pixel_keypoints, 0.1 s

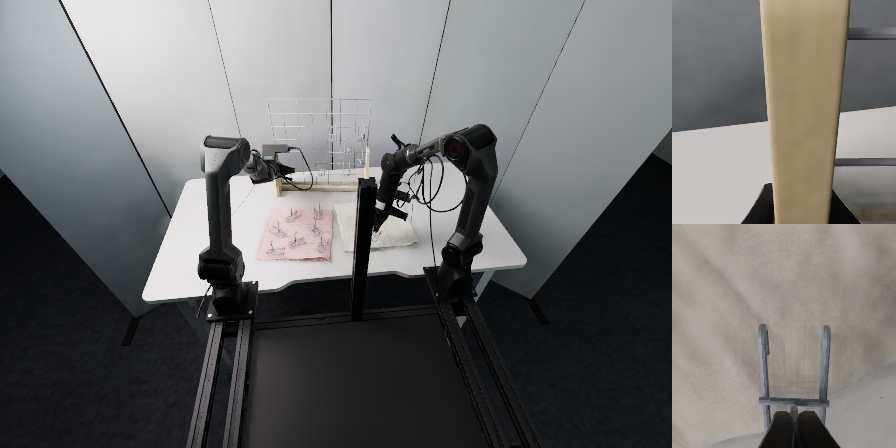R 134 11 1003, -16 84 52, 90 34 -26, 2. L -230 -214 1179, 2 -25 97, 100 0 -2, 11. Camera 780, 0 -72 -70

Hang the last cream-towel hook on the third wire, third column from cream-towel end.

R550456499539503498542506500 L434422500444418500439418500
